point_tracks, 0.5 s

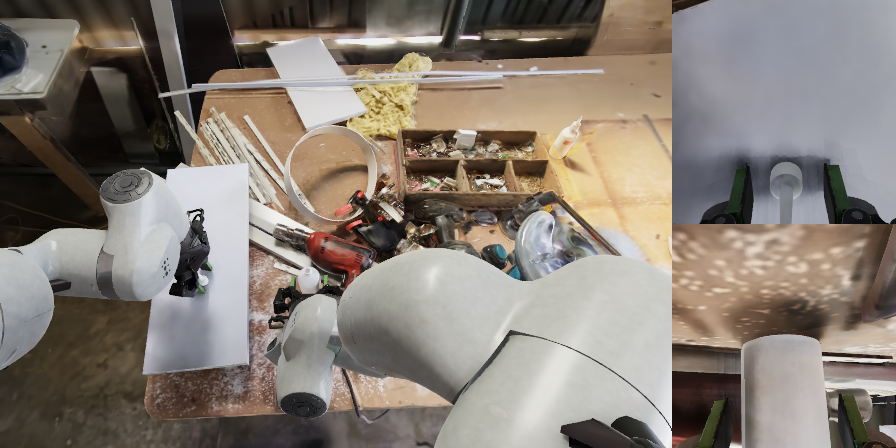R -59 131 889, -3 -39 92, -100 3 -2, 66. L -284 114 836, -1 49 87, 16 -86 48, 45. Camera 886, 0 -48 -88
0: (308.0, 314.1, 0.779)
1: (328.8, 281.4, 0.890)
2: (290.6, 282.8, 0.888)
10: (182.8, 254.1, 0.731)
11: (206.4, 264.0, 0.851)
12: (196.6, 292.6, 0.820)

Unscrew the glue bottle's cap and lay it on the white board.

0: (307.7, 314.3, 0.774)
1: (328.5, 280.6, 0.885)
2: (290.2, 282.2, 0.883)
10: (182.9, 255.5, 0.731)
11: (206.6, 264.9, 0.851)
12: (196.8, 293.8, 0.820)
